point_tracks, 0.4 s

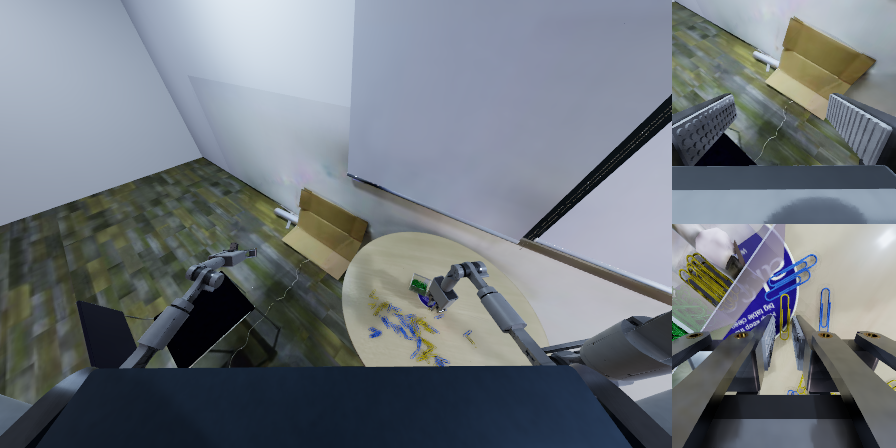R 445 378 867, 12 68 72, 24 69 -68, 17. L -427 126 901, 3 -8 100, 100 -2 -3, 81. Base. Camera 904, -1 -71 -70
0: (439.9, 295.6, 0.780)
1: (430.2, 302.2, 0.879)
2: (435.0, 310.1, 0.854)
10: (232.4, 256.4, 0.781)
11: (257.2, 250.1, 0.899)
12: (236.6, 250.4, 0.903)
base: (0.000, 0.000, 0.000)

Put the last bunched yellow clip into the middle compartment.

0: (439.6, 296.2, 0.783)
1: (429.8, 302.4, 0.884)
2: (434.6, 310.3, 0.859)
10: (232.5, 256.4, 0.781)
11: (257.3, 250.1, 0.900)
12: (236.6, 250.4, 0.903)
